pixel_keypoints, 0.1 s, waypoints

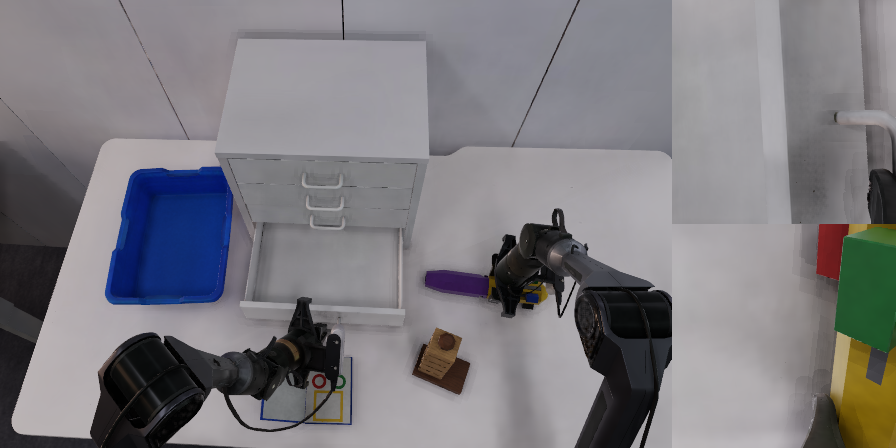R 328 130 1030, -8 45 89, -17 88 -45, 44. L -30 206 966, 41 -12 90, -4 99 15, 6. Camera 1014, -4 -46 -89

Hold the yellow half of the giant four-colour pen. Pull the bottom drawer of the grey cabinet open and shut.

R682563499659588490658602509 L456657521485637518486623520
